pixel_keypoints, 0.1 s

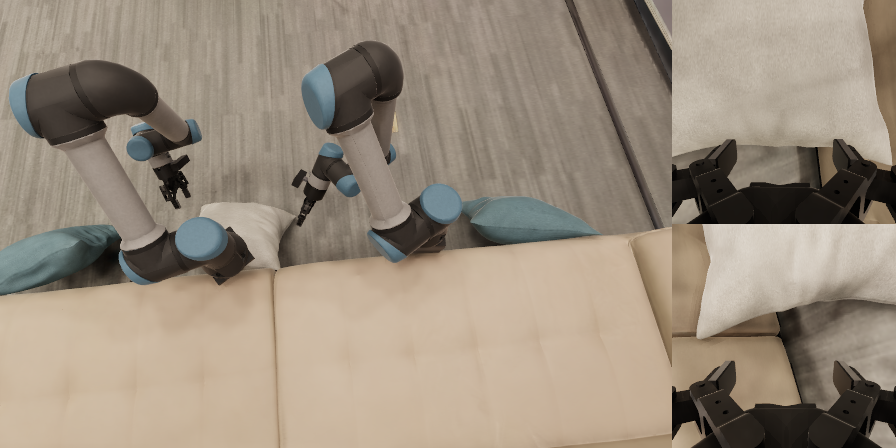R -123 -22 1303, -39 75 54, 19 -50 84, 85. L -579 -85 1336, 26 83 49, -4 51 -86, 85. Camera 1534, 0 -30 -95

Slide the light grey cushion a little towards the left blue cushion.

R479455516464504513471484513 L330428514339479511351461512
